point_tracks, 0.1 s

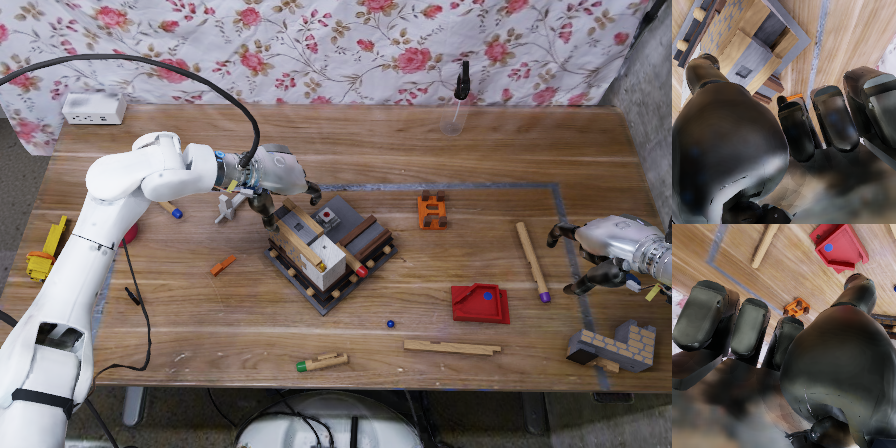R 378 72 843, -26 49 83, 9 87 -49, 70, tips -6 -132 242, -7 -216 242, 9 -150 145, 31 -152 139, 49 -153 126. L -87 -21 963, 3 51 86, 73 -60 33, 78, tips -42 128 229, -43 220 226, -17 159 128, 3 163 122, 21 171 111. Camera 1041, 0 -49 -87
0: (617.5, 233.1, 0.744)
1: (557.3, 243.5, 0.865)
2: (573.8, 293.1, 0.822)
3: (-0.006, -0.132, 0.242)
4: (-0.007, -0.216, 0.242)
5: (0.009, -0.150, 0.145)
6: (0.031, -0.152, 0.139)
7: (0.049, -0.153, 0.126)
10: (282.0, 174.6, 0.860)
11: (309.0, 197.6, 0.979)
12: (269.7, 228.3, 0.946)
13: (-0.042, 0.128, 0.229)
14: (-0.043, 0.220, 0.226)
15: (-0.017, 0.159, 0.128)
16: (0.003, 0.163, 0.122)
17: (0.021, 0.171, 0.111)

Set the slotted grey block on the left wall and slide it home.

0: (617.6, 233.1, 0.744)
1: (557.2, 243.0, 0.866)
2: (573.9, 293.6, 0.821)
4: (-0.006, -0.216, 0.242)
10: (269.8, 186.7, 0.843)
11: (301.0, 207.1, 0.964)
12: (257.5, 244.8, 0.924)
13: (-0.044, 0.124, 0.229)
14: (-0.045, 0.225, 0.226)
